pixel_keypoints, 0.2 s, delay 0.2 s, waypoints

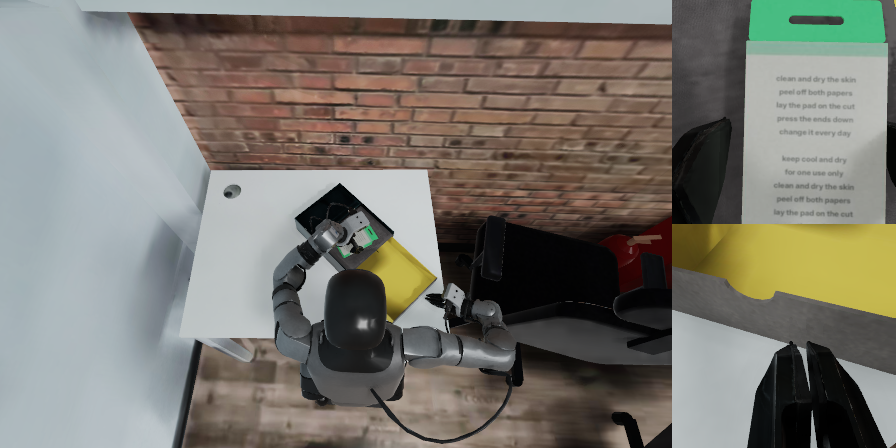R 282 223 1088, -78 -12 61, 45 -79 42, 4. L 58 49 1134, 46 16 87, 50 77 -40, 79. Camera 1103, -1 -46 -89

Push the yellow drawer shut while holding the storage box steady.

R632625500591613502593607498 L501518507526547504509506508
